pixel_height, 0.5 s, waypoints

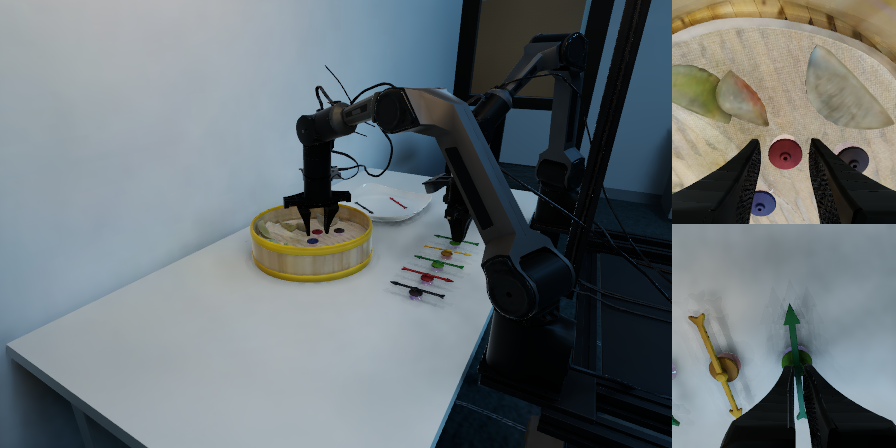R 270 369 821, 0 100 -1, 60 1 80, 7. L -42 353 826, -3 99 10, 97 0 25, 34. Camera 399, 0 38 92, 100 0 0

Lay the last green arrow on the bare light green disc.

R458235031500500500496 L317229043500500501499
